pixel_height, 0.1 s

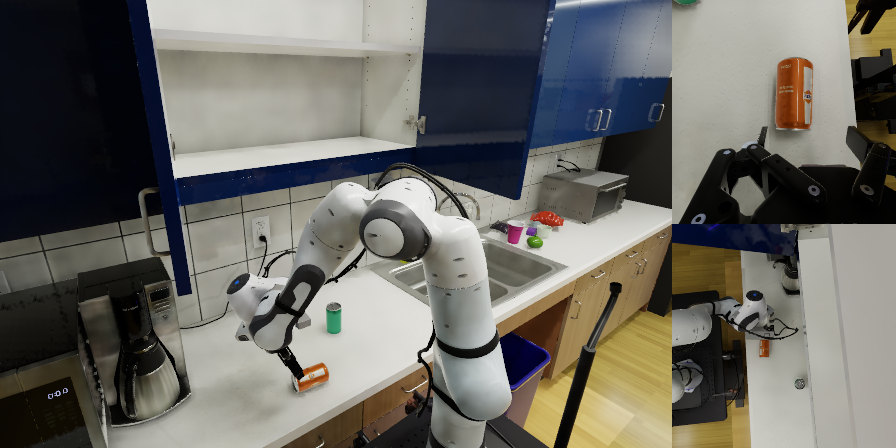R -119 772 861, 35 92 19, 52 -2 -85, 88. Camera 866, 0 36 93, 100 0 0

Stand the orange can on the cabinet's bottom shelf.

R295365099504502496499
